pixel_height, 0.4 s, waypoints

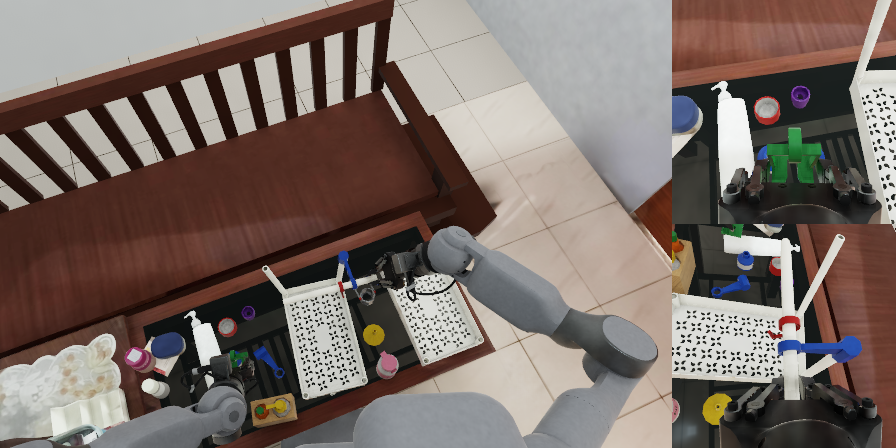R 72 1185 424, -54 84 8, -25 -25 93, 15. L -272 1292 237, -10 86 50, 98 0 20, 48. Camera 1461, -1 90 44, 100 1 0

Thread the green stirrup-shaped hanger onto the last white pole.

R369280276500500500485 L254341188501496498455
